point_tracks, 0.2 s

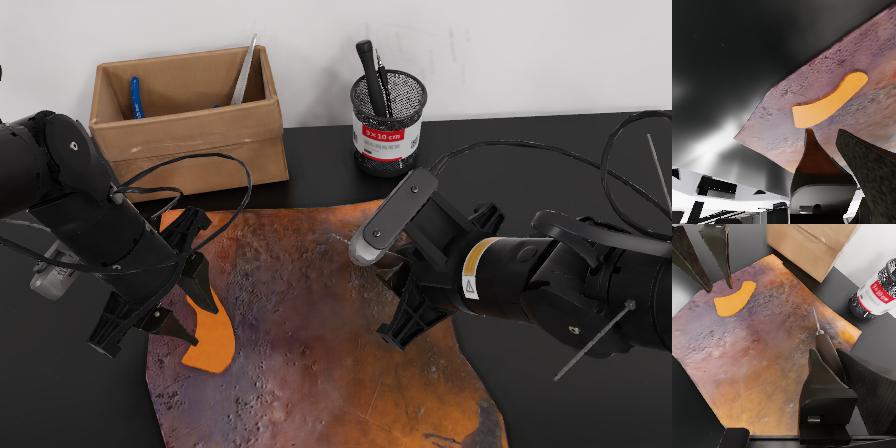R 58 40 567, -41 2 91, 64 -71 30, 22. L -135 89 586, 35 61 71, 47 -77 43, 29. Camera 575, -2 -61 -79
0: (480.8, 275.0, 0.458)
1: (385.3, 285.3, 0.561)
2: (413.3, 251.4, 0.574)
10: (117.9, 244.1, 0.501)
11: (208.1, 296.8, 0.597)
12: (178.7, 340.4, 0.576)

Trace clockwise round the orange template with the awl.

0: (532.3, 266.0, 0.493)
1: (440.4, 245.0, 0.599)
2: (455.9, 233.6, 0.604)
10: (146.9, 228.2, 0.498)
11: (214.5, 274.4, 0.608)
12: (163.0, 317.9, 0.587)
